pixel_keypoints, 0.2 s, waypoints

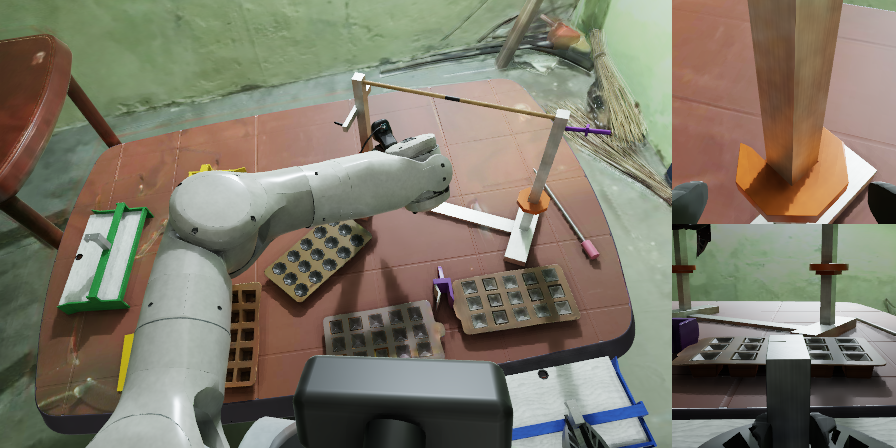R 360 308 716, -15 -79 59, 98 -21 -3, 14. L 75 -122 941, -17 -21 96, 93 -36 9, 67. Camera 851, -14 -55 -82

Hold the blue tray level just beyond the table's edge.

R774897500728803500742799500 L556417496559398497516422496
